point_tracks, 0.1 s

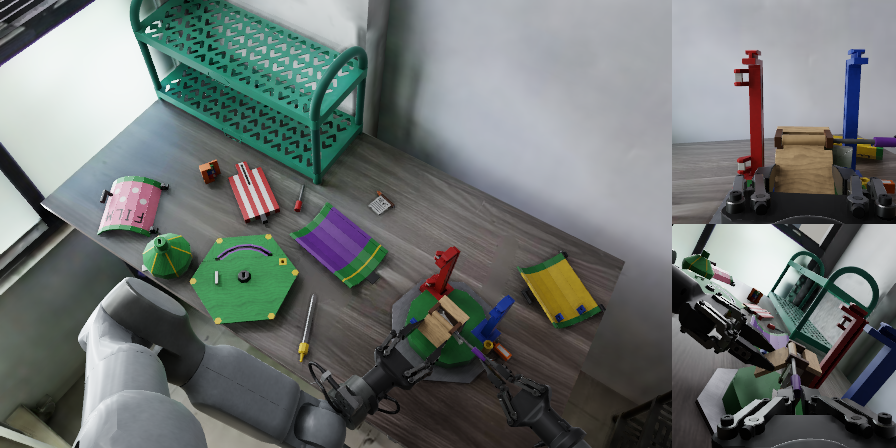R 269 245 977, -56 -60 58, 62 -76 -19, 9. L 181 207 1028, 74 -52 43, 67 63 -39, 57. Camera 1073, 0 -52 -86
0: (537.1, 414.0, 0.907)
1: (480.2, 366.5, 0.979)
2: (491.1, 354.8, 0.974)
10: (387.4, 373.8, 0.977)
11: (447.2, 348.1, 1.013)
12: (417.1, 319.0, 1.043)

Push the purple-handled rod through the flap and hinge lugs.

0: (534.3, 411.0, 0.910)
1: (479.5, 361.8, 0.981)
2: (487.0, 353.9, 0.977)
10: (387.3, 373.7, 0.977)
11: (439.0, 340.2, 1.021)
12: (424.8, 326.5, 1.035)
